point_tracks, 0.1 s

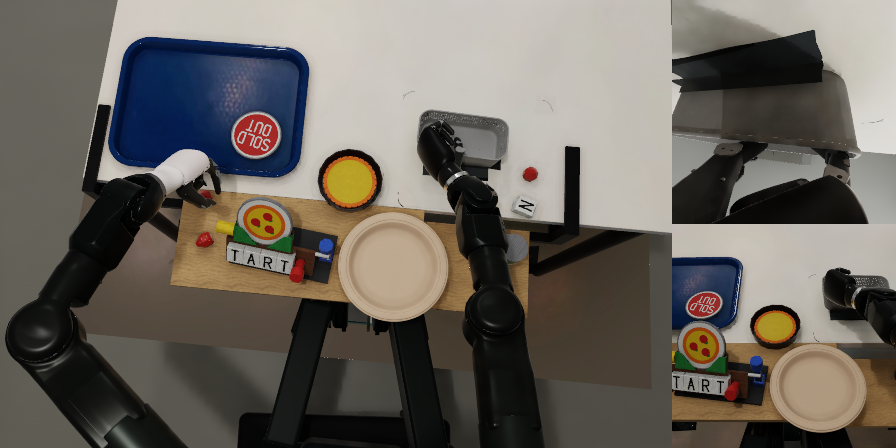R 233 -182 1250, 45 -54 71, -87 -43 23, 37, tips 0 98 183, 1 148 181, -8 100 123, -30 101 120, -51 110 120. L -228 -48 1136, 46 49 74, 17 -87 47, 20, tips 12 112 183, 12 147 184, 14 106 127, 37 110 123, 59 116 121. Camera 1233, 0 -22 -98
0: (427.7, 163.7, 1.165)
1: (459.8, 142.4, 1.244)
2: (434.9, 131.7, 1.257)
3: (0.000, 0.098, 0.183)
4: (0.001, 0.148, 0.181)
5: (-0.008, 0.100, 0.123)
6: (-0.030, 0.101, 0.120)
7: (-0.051, 0.110, 0.120)
10: (174.5, 162.9, 1.047)
11: (218.8, 189.8, 1.145)
12: (213.3, 207.5, 1.127)
13: (0.012, 0.112, 0.183)
14: (0.012, 0.147, 0.184)
15: (0.014, 0.106, 0.127)
16: (0.037, 0.110, 0.123)
17: (0.059, 0.116, 0.121)

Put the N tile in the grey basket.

0: (428.7, 163.6, 1.163)
1: (462.0, 142.9, 1.241)
2: (434.7, 131.0, 1.255)
4: (0.001, 0.147, 0.181)
10: (174.6, 163.0, 1.047)
11: (219.3, 188.8, 1.146)
12: (213.0, 208.8, 1.125)
13: (0.012, 0.112, 0.182)
